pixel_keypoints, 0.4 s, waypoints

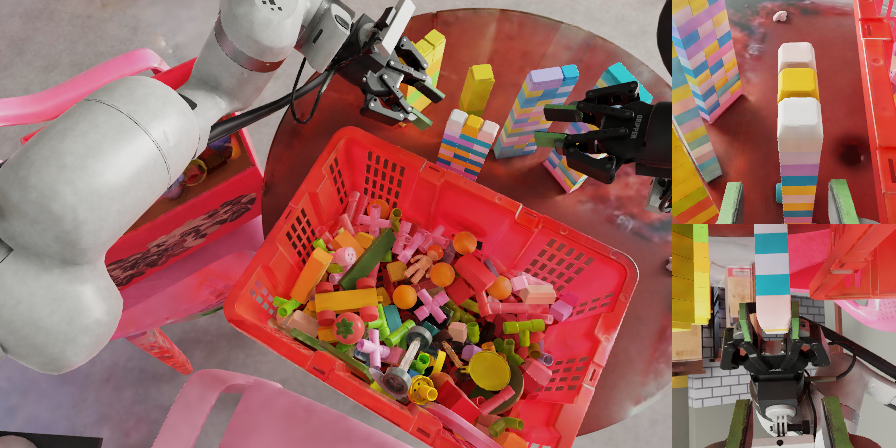R 277 -127 687, -80 -18 57, -42 85 -32, 39. L 139 -172 795, 81 50 29, -41 85 -32, 47. Camera 878, -4 -37 -93

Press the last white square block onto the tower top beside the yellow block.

R817366500717330499705380501 L516249494571347491588300491
